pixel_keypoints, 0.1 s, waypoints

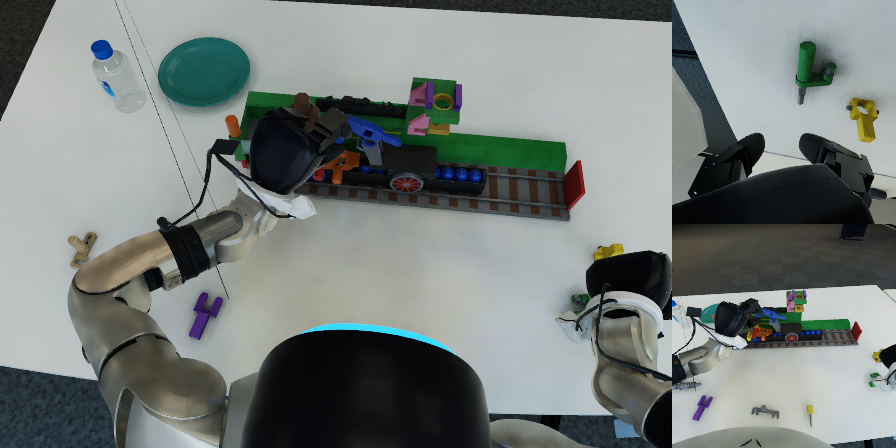R 389 107 625, 63 40 67, -8 -82 57, 34, tips -16 58 133, -17 100 130, -51 38 63. L 5 -114 636, 63 -37 68, 41 -59 -70, 13, tips 3 70 124, 4 89 130, 43 37 57. Camera 699, 0 -44 -90

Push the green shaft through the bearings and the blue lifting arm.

R774577500807655498787592503t500501500i500499500 L441400501510354506502369493i500500500
